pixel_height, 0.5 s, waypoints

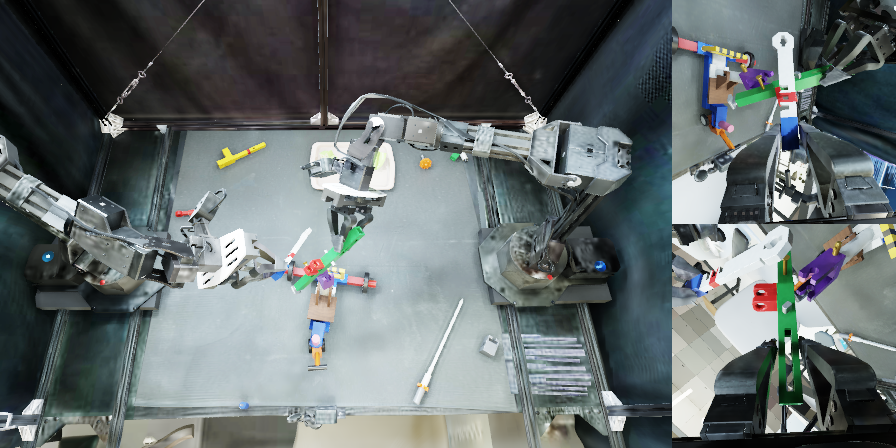R 23 704 277, -28 62 -73, 61 71 36, 18. L -88 683 227, 75 63 19, 62 -78 12, 16. Camera 974, 1 91 42, 100 -2 0

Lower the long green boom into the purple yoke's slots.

R338251264498500502482 L278269292500500500484
